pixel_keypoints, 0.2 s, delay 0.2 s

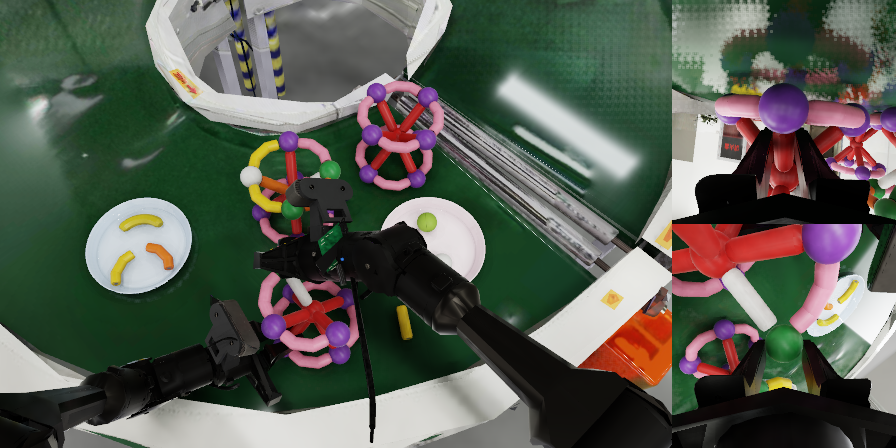R -74 49 741, -56 7 82, -82 0 -57, 33. L -62 165 800, 80 -23 56, -53 -71 46, 17. Camera 838, -1 -44 -90

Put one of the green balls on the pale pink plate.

R496536460457535458433536468 L388709503456659501462674511
